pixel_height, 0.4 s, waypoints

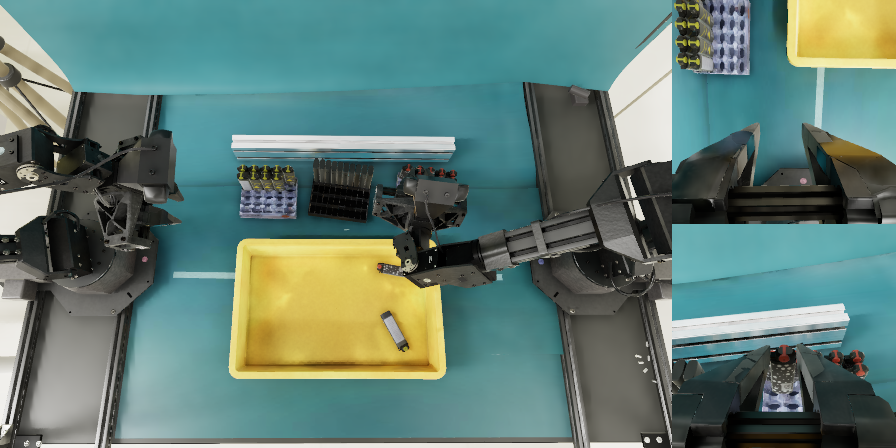R 160 679 300, 12 35 93, 99 2 -13, 19. L -237 593 201, 41 91 1, 3 0 -100, 31. Camera 806, 1 96 29, 100 -1 0

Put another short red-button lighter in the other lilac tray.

R423170111504501497486 L176209213500501500501
